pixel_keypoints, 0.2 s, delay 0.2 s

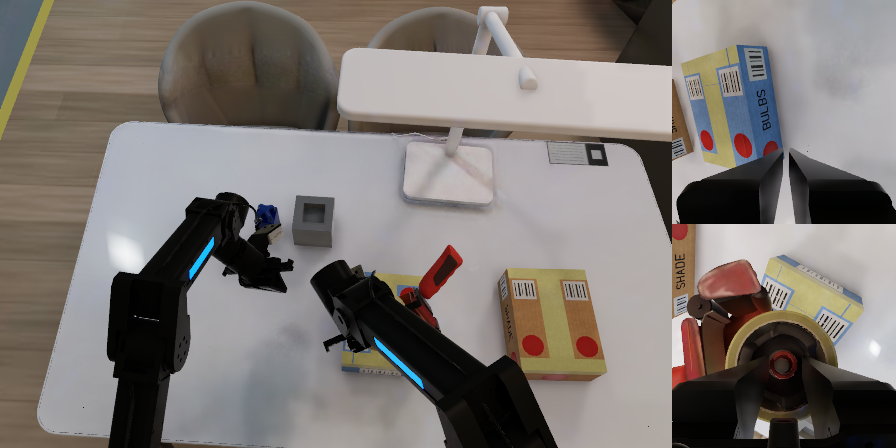R 78 181 913, 26 24 94, -89 43 13, 23. L -105 126 1017, 55 55 63, -79 10 61, 0. Camera 1104, -1 -49 -87

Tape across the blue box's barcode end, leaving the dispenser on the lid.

R526677470537649483525646479 L405550500
